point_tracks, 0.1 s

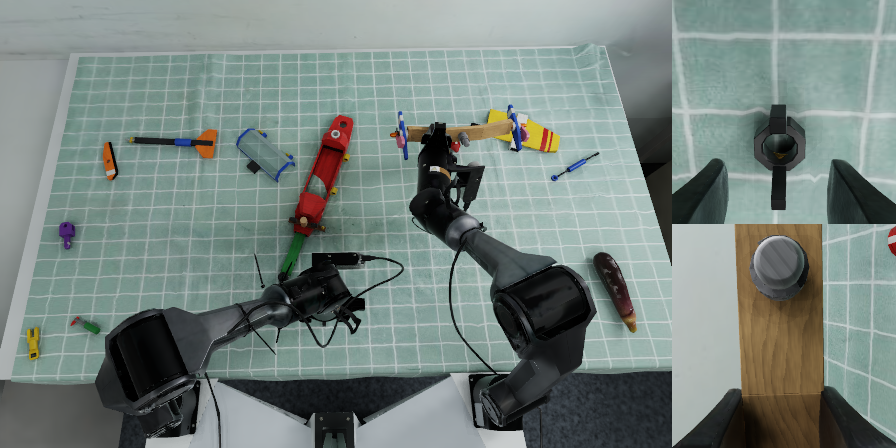R 199 -175 898, 17 -70 69, 0 70 71, 30. L -22 171 876, -3 36 93, 100 -1 3, 41. Camera 928, 0 -36 -93
0: (434.6, 174.0, 0.815)
1: (437.4, 125.6, 0.880)
2: (433.5, 146.6, 0.916)
10: (324.6, 299.2, 0.765)
11: (340.2, 311.4, 0.877)
12: (308.8, 312.1, 0.875)

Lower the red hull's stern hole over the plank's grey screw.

0: (429.1, 179.0, 0.817)
1: (420.4, 135.4, 0.893)
2: (420.4, 151.1, 0.918)
10: (323.5, 294.3, 0.758)
11: (341.8, 306.6, 0.871)
12: (307.3, 307.1, 0.870)
